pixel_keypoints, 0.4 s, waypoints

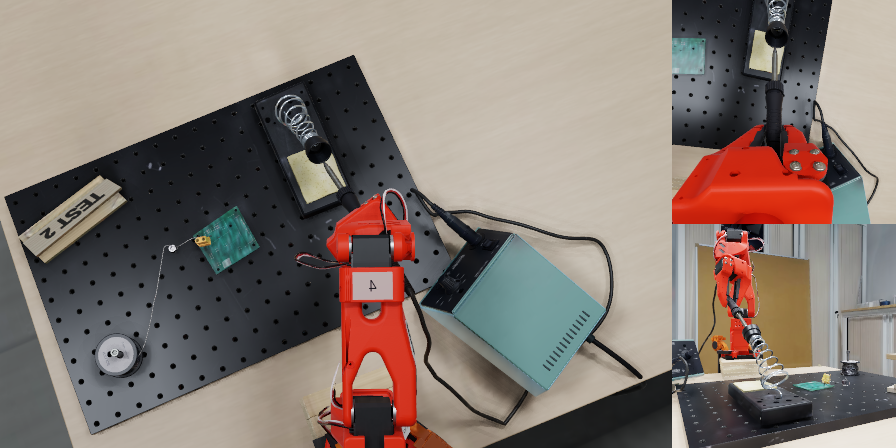R 36 -5 910, -1 -12 99, 82 -57 -6, 13. Camera 1044, 0 -23 -97

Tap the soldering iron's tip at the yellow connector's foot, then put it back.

R448565521429559515447547520
